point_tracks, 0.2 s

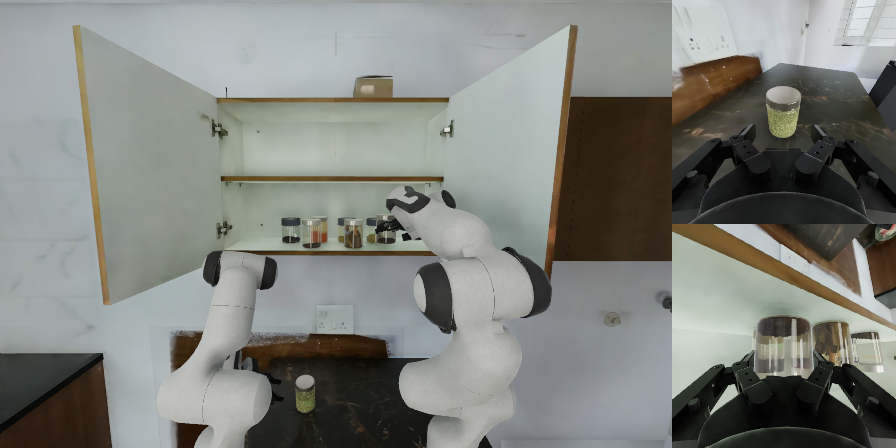R 204 26 1115, -45 31 84, -87 7 -49, 77. L -220 665 1088, 84 39 38, 35 15 -92, 85. Camera 919, 0 -99 -14
0: (404.8, 220.9, 1.015)
1: (394.6, 229.4, 1.139)
2: (376.1, 231.2, 1.091)
10: (252.6, 384.8, 1.042)
11: (283.4, 399.4, 1.039)
12: (279.2, 380.6, 1.136)

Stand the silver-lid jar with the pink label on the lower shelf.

0: (403.2, 221.9, 1.029)
1: (391.7, 230.3, 1.147)
2: (378.1, 231.6, 1.115)
10: (254.0, 383.7, 1.055)
11: (284.8, 397.4, 1.052)
12: (280.6, 378.5, 1.149)
